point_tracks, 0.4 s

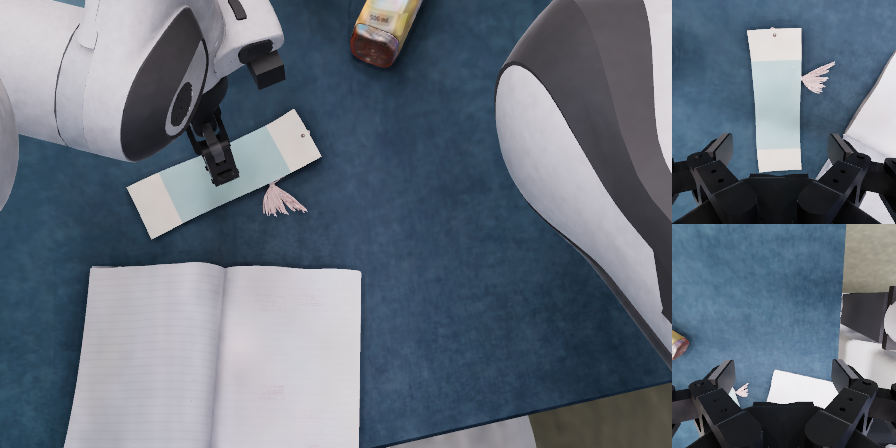R 178 -59 610, 1 33 95, 20 93 -32, 85. L -132 -87 847, 0 35 94, 42 85 -31, 85. Camera 878, 0 -35 -94
0: (634.8, 59.1, 0.496)
1: (559.7, 80.7, 0.626)
2: (602.5, 209.5, 0.593)
10: (184.9, 77.5, 0.734)
11: (225.0, 181.2, 0.830)
12: (186.5, 96.4, 0.863)

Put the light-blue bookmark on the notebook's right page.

10: (190.8, 76.3, 0.742)
11: (230.7, 178.7, 0.839)
12: (190.6, 95.5, 0.871)
